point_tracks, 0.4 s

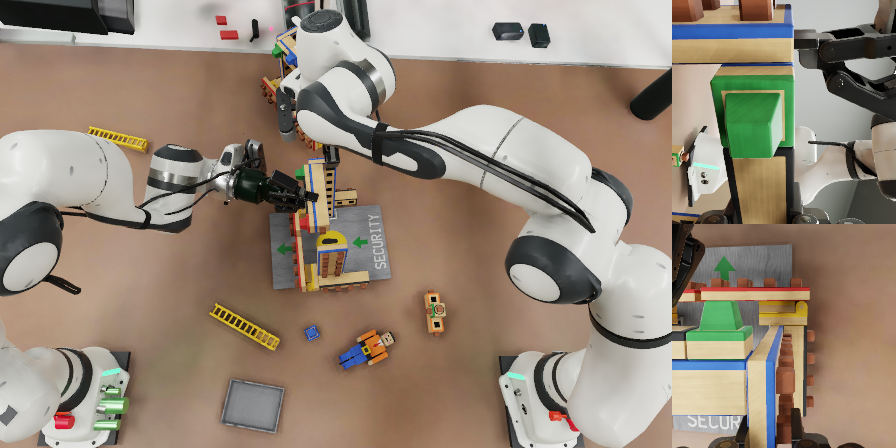R -15 -146 986, -2 48 88, -13 -87 47, 28. L -53 -50 937, 96 25 -11, 3 -48 -87, 32. Camera 1117, 4 -35 -93
0: (329.8, 125.5, 0.881)
1: (330.7, 169.2, 0.975)
2: (328.2, 152.7, 0.997)
10: (260.3, 188.3, 0.951)
11: (311.5, 194.9, 0.915)
12: (312.0, 207.4, 0.960)

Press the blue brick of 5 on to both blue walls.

0: (329.8, 125.5, 0.881)
1: (331.3, 172.7, 0.970)
2: (327.7, 149.3, 1.002)
10: (260.3, 188.3, 0.951)
11: (311.6, 198.9, 0.929)
12: (311.9, 203.7, 0.946)
